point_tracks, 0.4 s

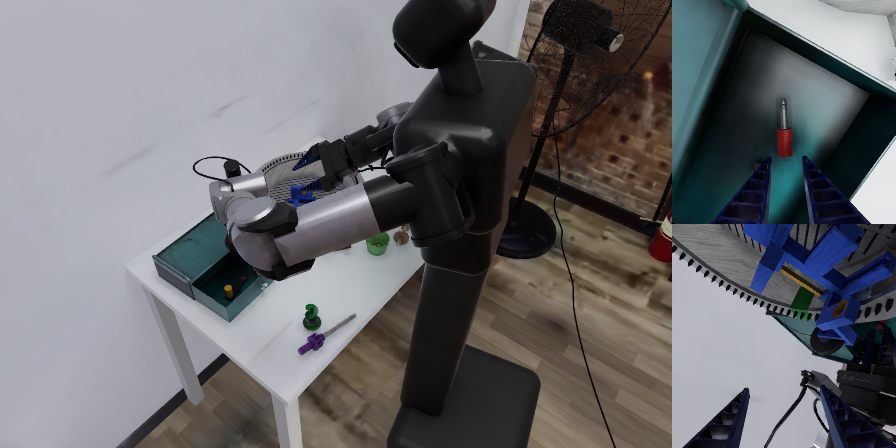R -96 -117 1320, -83 37 42, 26 92 -30, 59. L -209 102 1320, 2 58 82, 99 9 -9, 28. Camera 1044, 1 -72 -70
0: (337.5, 159.5, 1.271)
1: (295.5, 165.7, 1.332)
2: (302.8, 192.9, 1.309)
10: (248.1, 237.7, 1.223)
11: (264.6, 264.2, 1.318)
12: (246.6, 262.5, 1.323)

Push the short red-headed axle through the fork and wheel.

0: (337.6, 159.7, 1.270)
1: (295.6, 165.8, 1.332)
2: (302.8, 192.9, 1.308)
10: (248.8, 241.4, 1.237)
11: (265.0, 268.0, 1.332)
12: (247.0, 266.3, 1.336)
